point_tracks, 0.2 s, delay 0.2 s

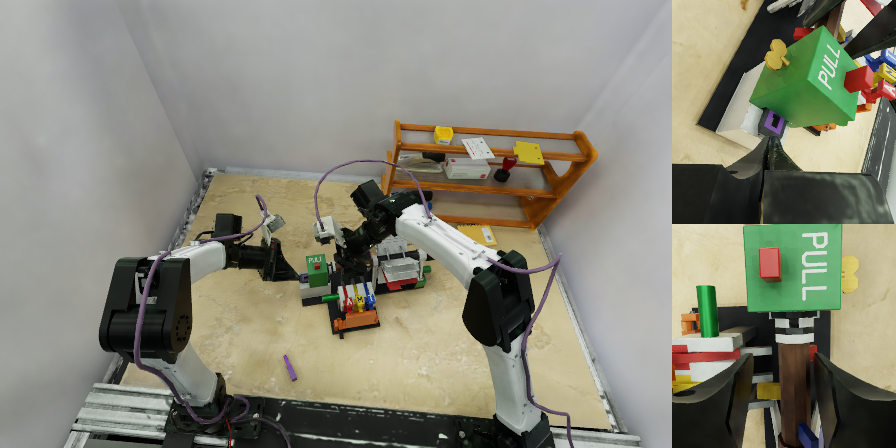R 15 110 810, -67 56 49, -15 -74 65, 48. L -105 127 824, 90 11 42, 41 15 -90, 0. Camera 819, 2 -62 -79
0: (377.1, 242.2, 0.752)
1: (344.2, 279.6, 0.788)
2: (339.9, 256.9, 0.833)
10: (246.9, 271.6, 0.774)
11: (296.0, 275.0, 0.815)
12: (293.7, 272.7, 0.833)

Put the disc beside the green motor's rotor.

0: (380.9, 234.7, 0.735)
1: (346.1, 272.5, 0.771)
2: (340.7, 248.6, 0.813)
10: (241.2, 272.2, 0.769)
11: (291.1, 275.8, 0.809)
12: (289.0, 273.8, 0.827)
